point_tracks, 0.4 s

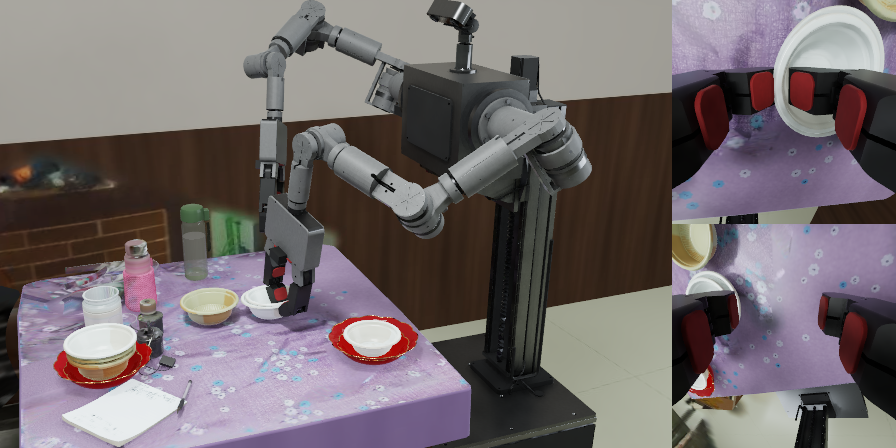R -177 8 2082, -3 100 2, 10 -2 99, 106. L -131 210 1877, -15 84 52, -52 -51 68, 3. Camera 881, 0 -94 -34
0: (272.7, 183.1, 2.080)
1: (267.2, 227.3, 2.019)
2: (275.6, 226.4, 2.144)
10: (288.4, 269.6, 1.815)
11: (280.8, 306.2, 1.885)
12: (285.1, 311.6, 1.869)

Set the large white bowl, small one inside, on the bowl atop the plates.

10: (288.5, 267.7, 1.813)
11: (281.1, 304.7, 1.882)
12: (284.9, 309.5, 1.868)
